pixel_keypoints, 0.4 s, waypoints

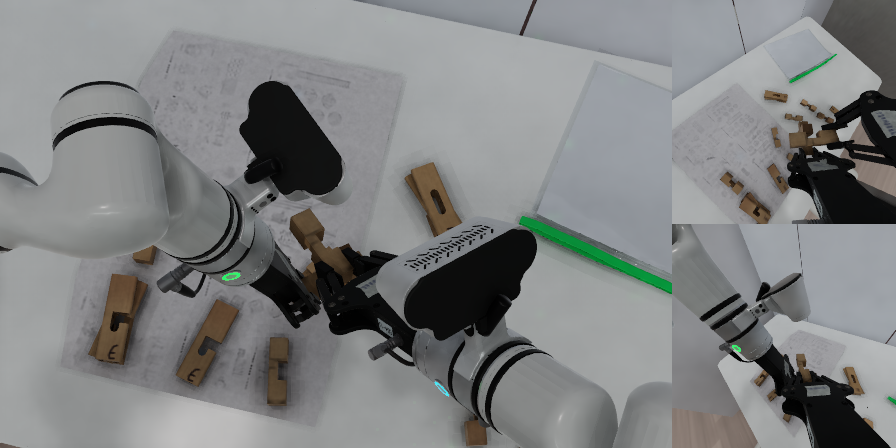R 4 38 726, -51 -30 80, 83 -41 38, 19. L -32 60 783, 28 29 92, 52 76 -40, 19. Camera 949, 0 -29 -96

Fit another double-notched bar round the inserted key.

R598651506504573512524559502 L414550500469613505458587495
